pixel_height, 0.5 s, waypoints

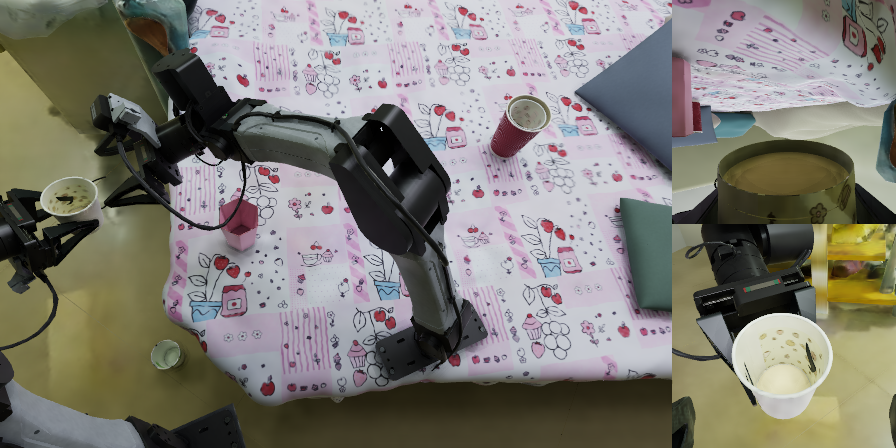R -291 509 299, -87 26 -41, -40 9 91, 97. L -355 567 259, 63 45 63, -71 1 70, 58. Camera 1161, 8 91 41, 100 -8 0

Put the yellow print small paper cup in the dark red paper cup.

R071195639498501499501 L078214594500500500499
